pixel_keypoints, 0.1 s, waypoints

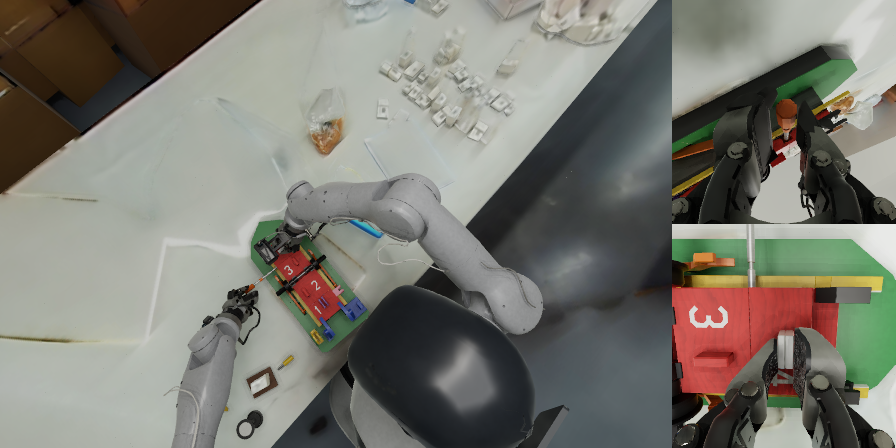R -167 80 1115, -38 57 73, -64 -73 23, 11. L -270 204 1097, 11 -40 91, -56 -78 -27, 13. Camera 1186, 0 -30 -95

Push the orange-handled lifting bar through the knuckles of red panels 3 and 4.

R458506500449542501444535499 L399634501412594503417601499
